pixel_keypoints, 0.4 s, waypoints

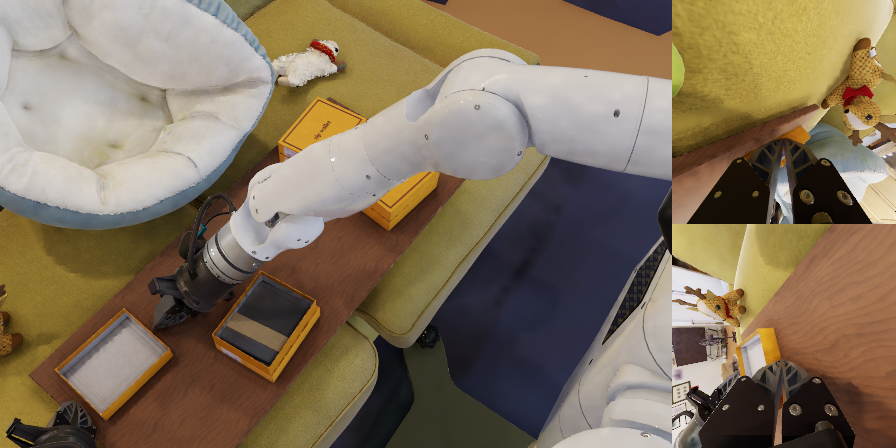R -267 153 1019, -70 59 41, 59 16 79, 0. L -367 257 948, -21 -37 91, -76 -52 -39, 0. Camera 974, 0 -55 -83

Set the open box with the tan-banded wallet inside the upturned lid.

R372568479317634480327636480 L218854471225763474238772474
